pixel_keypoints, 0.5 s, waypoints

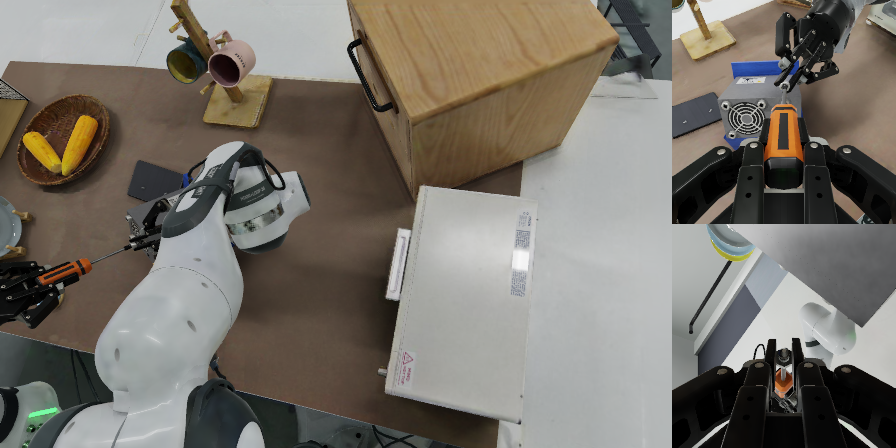R -381 36 844, -94 29 16, 32 92 24, 14. L -475 88 770, 69 -37 62, 67 65 -35, 25. Camera 924, -18 -35 -92

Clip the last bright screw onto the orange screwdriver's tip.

R357501498299522498304535494 L157624502237580511232566494
